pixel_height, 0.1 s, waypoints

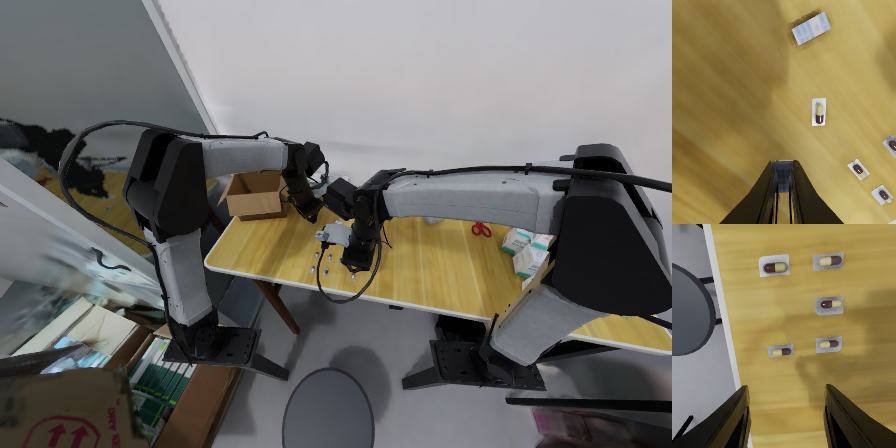R 32 471 278, -13 99 4, 26 -1 96, 48. L -93 484 443, 13 99 5, 62 -4 -79, 11. Camera 553, -3 76 65, 100 4 0

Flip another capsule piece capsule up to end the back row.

R355253096508515544501 L316214094505466460493
